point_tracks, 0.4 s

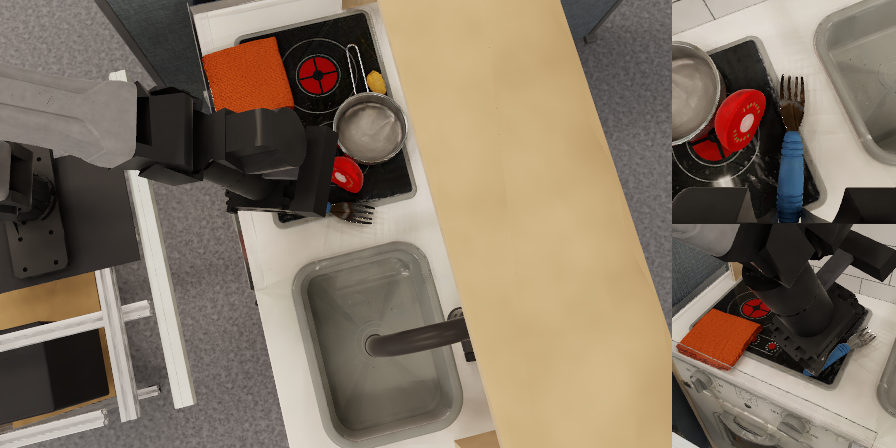R -81 -38 779, 48 22 85, -16 97 -16, 18. Camera 793, 0 -17 -99
0: (212.6, 167.2, 0.677)
1: (275.8, 180.6, 0.782)
2: (270.8, 208.9, 0.776)

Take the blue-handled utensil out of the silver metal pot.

0: (212.8, 168.2, 0.682)
1: (273.7, 189.0, 0.786)
2: (270.9, 203.9, 0.783)
